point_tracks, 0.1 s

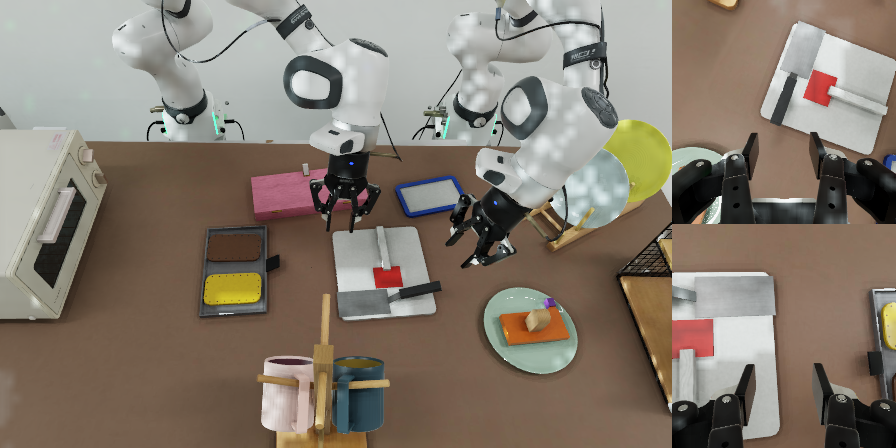R 7 4 936, -12 89 43, -99 -7 -13, 44. L 233 54 881, -40 64 66, -43 -76 48, 50. Camera 894, 3 -59 -81
0: (347.5, 169.5, 0.884)
1: (355.3, 227.0, 0.940)
2: (323.8, 224.8, 0.932)
10: (499.6, 211.1, 0.802)
11: (449.4, 238.5, 0.897)
12: (469.9, 267.7, 0.864)

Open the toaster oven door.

0: (327.1, 164.8, 0.876)
1: (334.8, 221.4, 0.939)
2: (303.3, 219.1, 0.929)
10: (507.7, 194.6, 0.799)
11: (456.5, 224.5, 0.894)
12: (480.3, 252.5, 0.864)
